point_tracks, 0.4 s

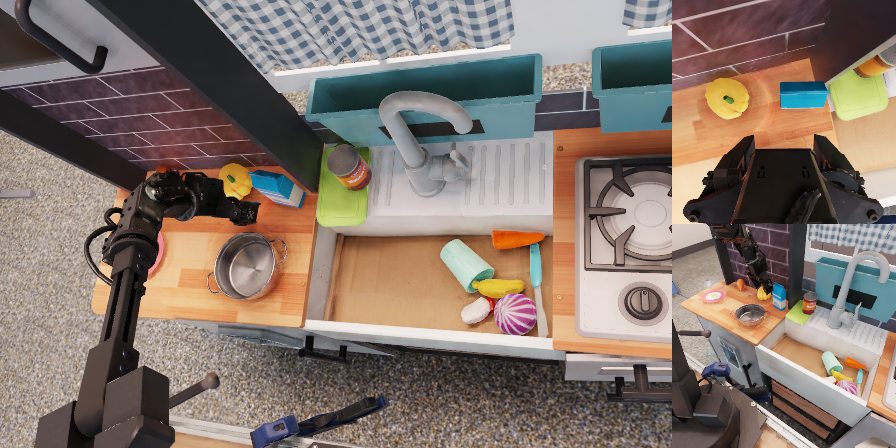R -137 -20 740, 44 1 90, 87 23 -43, 53. Camera 838, -37 -29 -88
0: (167.7, 205.0, 0.633)
1: (211.0, 202.9, 0.756)
2: (254.5, 214.6, 0.724)

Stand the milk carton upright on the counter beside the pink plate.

0: (179.9, 201.8, 0.628)
1: (221.3, 197.7, 0.752)
2: (266.3, 208.2, 0.720)
